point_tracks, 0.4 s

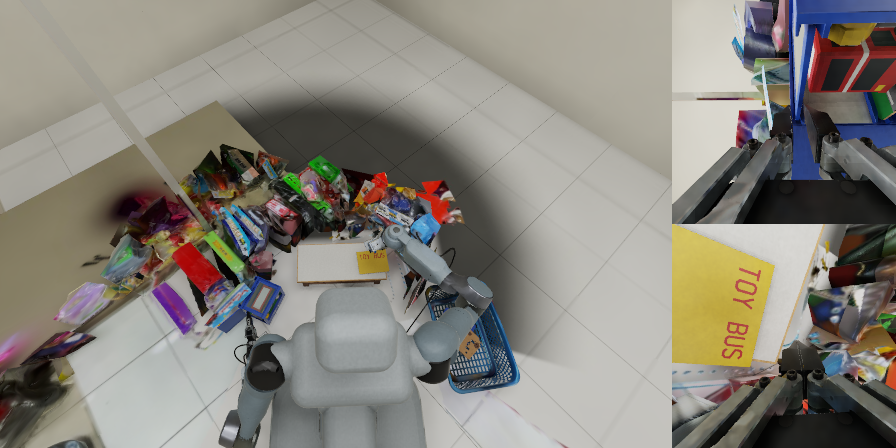R 180 84 1565, -18 11 98, -41 -91 2, 0. L -403 416 1493, -25 -86 45, 1 46 89, 13. Camera 1647, -1 -47 -88
0: (381.1, 239.9, 1.448)
1: (374.1, 243.2, 1.565)
2: (372.4, 239.4, 1.565)
10: (252.0, 340.8, 1.438)
11: (249.5, 315.0, 1.507)
12: (247.8, 313.4, 1.478)

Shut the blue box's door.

0: (381.1, 239.8, 1.448)
1: (374.1, 243.2, 1.565)
2: (372.4, 239.4, 1.565)
10: (242.6, 345.9, 1.372)
11: (241.1, 319.0, 1.443)
12: (239.9, 317.6, 1.425)
